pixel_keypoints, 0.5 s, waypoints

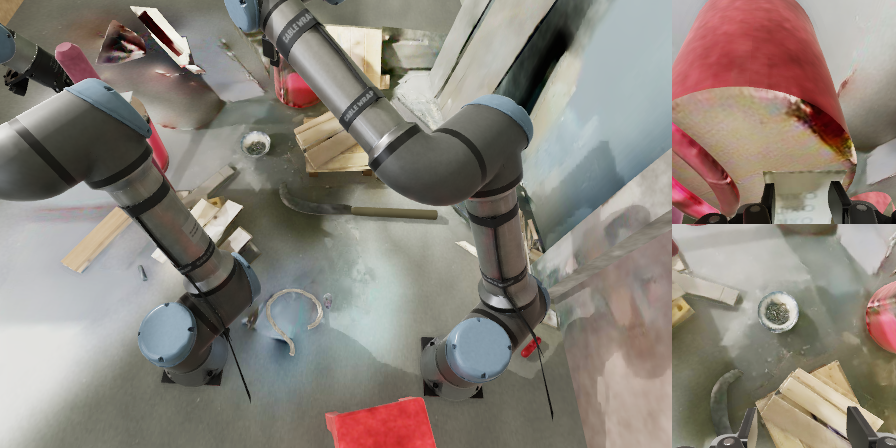R -130 -399 934, -15 40 90, 39 -82 43, 63. L -621 -327 1045, 46 28 85, -11 -93 36, 39. Camera 1019, 2 -48 -87

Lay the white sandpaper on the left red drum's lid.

R447181499436265498454230501 L219278508268314501266323514
